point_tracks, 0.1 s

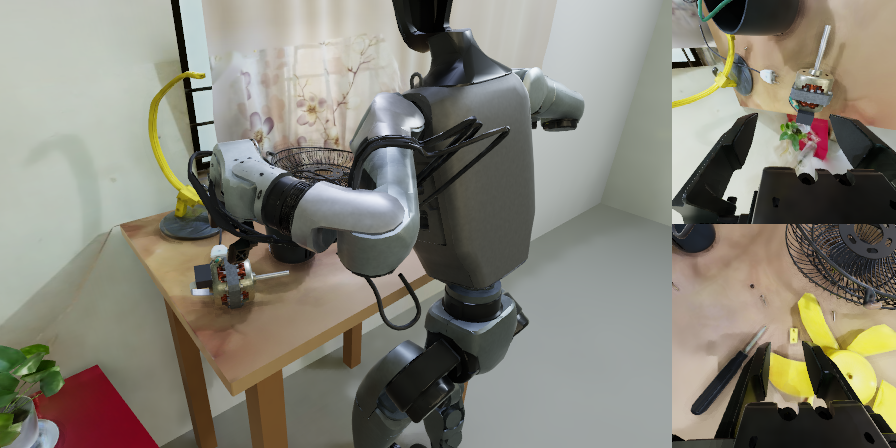R 155 -78 1000, -66 67 34, 0 -45 89, 34. L -156 15 651, -25 48 84, 32 86 -39, 81. Camera 461, 0 -88 -47
0: (445.5, 150.4, 0.959)
1: (407.1, 194.0, 0.976)
2: (403.9, 184.8, 1.024)
10: (233.9, 189.6, 0.550)
11: (237.0, 265.4, 0.631)
12: (221.4, 205.1, 0.671)

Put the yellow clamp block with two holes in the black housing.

0: (448.4, 151.7, 0.963)
1: (409.5, 194.6, 0.983)
2: (406.8, 185.3, 1.031)
10: (233.8, 189.9, 0.550)
11: (237.1, 265.9, 0.631)
12: (221.3, 204.8, 0.671)
